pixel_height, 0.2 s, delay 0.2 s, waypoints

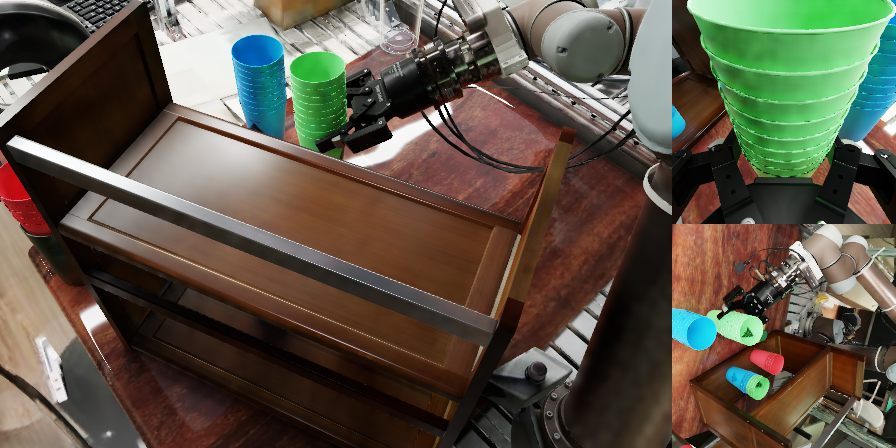R -21 608 628, -89 42 -16, -13 10 99, 74. Camera 723, 1 80 60, 100 -1 0

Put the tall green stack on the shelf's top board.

R322089245500489500459
